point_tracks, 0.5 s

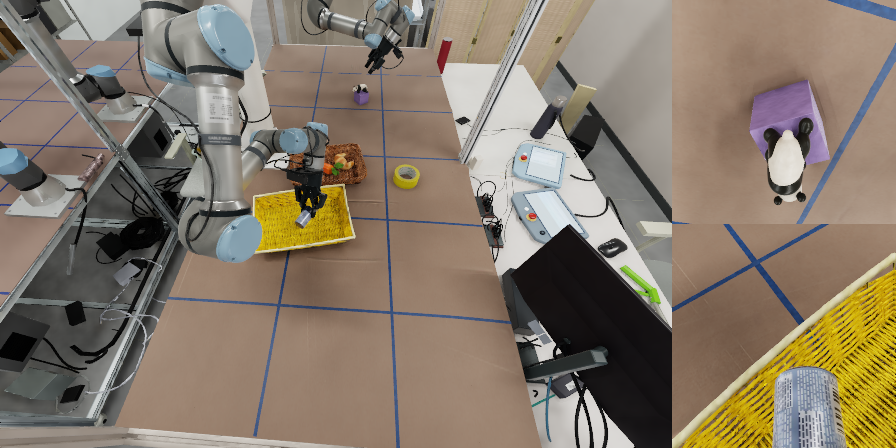R -106 -42 1094, -14 92 37, -82 -32 47, 46. L 179 -858 1591, -57 56 60, 21 80 -56, 66. Camera 999, 0 -57 -82
0: (311.5, 182.5, 1.049)
1: (314.9, 215.7, 1.078)
2: (301.5, 210.5, 1.110)
10: (382.7, 49.4, 1.520)
11: (370.4, 73.4, 1.567)
12: (366.2, 65.7, 1.615)

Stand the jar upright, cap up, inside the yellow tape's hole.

0: (351.7, 160.7, 1.050)
1: (351.7, 188.7, 1.127)
2: (349.9, 184.9, 1.144)
10: (382.9, 43.6, 1.497)
11: (370.5, 68.1, 1.544)
12: (366.2, 60.4, 1.593)
